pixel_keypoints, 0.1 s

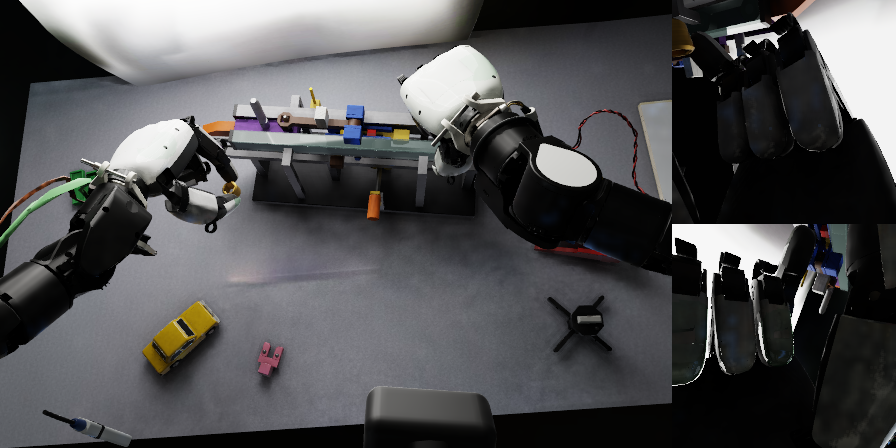R 121 -98 705, -51 40 77, 36 90 -23, 28, tips 48 100 69, 50 47 74, 23 76 8, 36 74 -7, 49 74 -22. L -131 -44 726, 90 6 44, -12 -92 38, 17, tips 27 -100 62, 26 -56 65, 13 -81 2, 28 -79 -10, 44 -78 -23. Camera 852, -11 -29 -95

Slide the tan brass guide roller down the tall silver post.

R701320502615377498636434496t500500500i500501500m500500500 L303407479405417467405438477t500500500r500500500
